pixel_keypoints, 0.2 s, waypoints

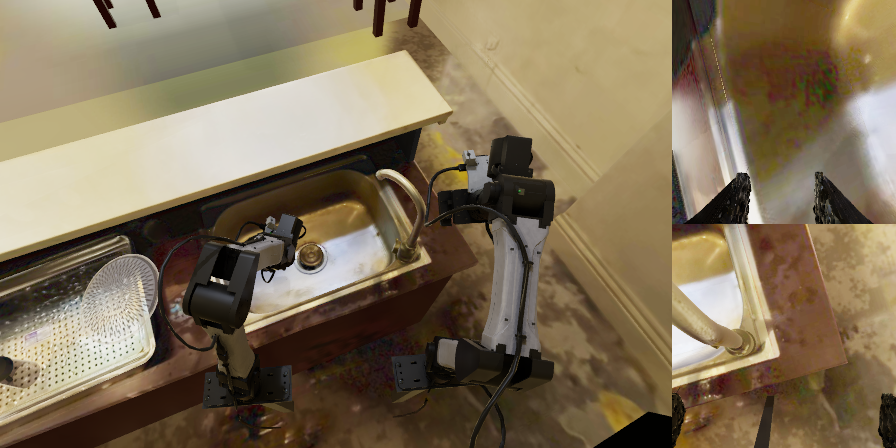R 268 -33 767, -1 2 100, 100 -8 1, 94. L -253 88 1034, -68 6 73, 68 42 60, 33. Camera 963, -2 -49 -87

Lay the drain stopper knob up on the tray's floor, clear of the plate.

R651470500600480500654473500 L447543542450550554430540570
